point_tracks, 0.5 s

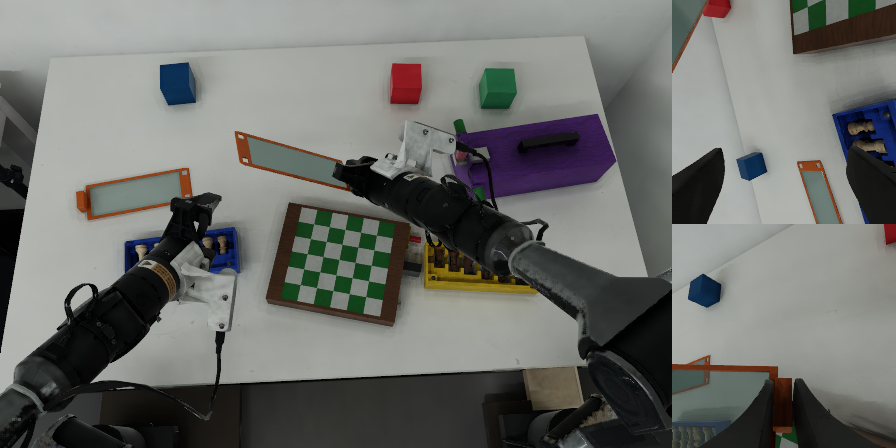R 28 -78 809, -46 -32 83, 83 18 53, 11. L -174 6 767, 28 -45 84, -21 83 52, 82. Camera 853, 0 -37 -93
0: (401.6, 192.1, 0.709)
1: (346.3, 167.3, 0.801)
2: (364.0, 172.3, 0.817)
10: (160.4, 274.9, 0.665)
11: (205.2, 258.0, 0.793)
12: (211.9, 196.3, 0.740)

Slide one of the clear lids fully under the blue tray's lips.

0: (426.6, 194.2, 0.672)
1: (350.9, 177.2, 0.749)
2: (359.4, 184.2, 0.763)
10: (161.8, 269.8, 0.641)
11: (235.0, 246.3, 0.753)
12: (211.5, 179.3, 0.700)
